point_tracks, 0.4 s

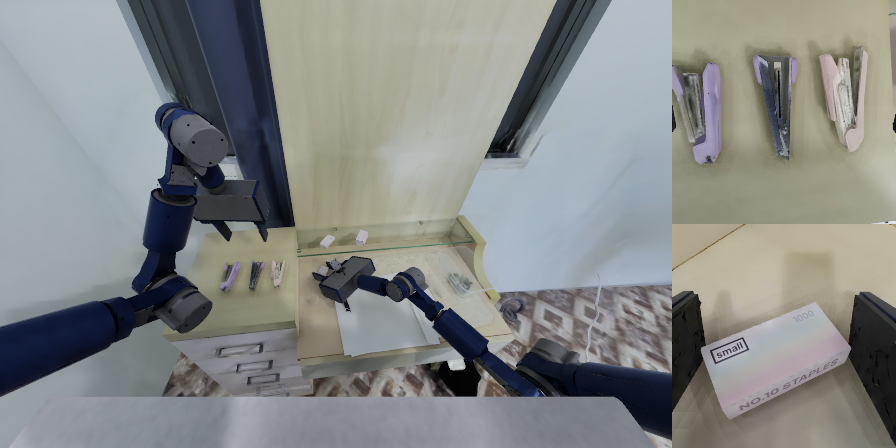R -45 159 781, -62 1 79, 69 -47 55, 56. L -227 28 580, 0 57 82, 100 2 -2, 86. Base. Camera 657, 0 -75 -66
0: (345.7, 276.9, 0.686)
1: (314.6, 277.3, 0.760)
2: (330.6, 264.4, 0.801)
10: (228.0, 204.5, 0.481)
11: (267.2, 235.2, 0.579)
12: (225.7, 234.5, 0.580)
base: (0.000, 0.000, 0.000)

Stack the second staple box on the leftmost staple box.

0: (345.4, 276.3, 0.687)
1: (315.5, 276.0, 0.763)
2: (329.3, 264.8, 0.799)
10: (228.0, 204.5, 0.481)
11: (267.2, 235.3, 0.579)
12: (225.7, 234.5, 0.580)
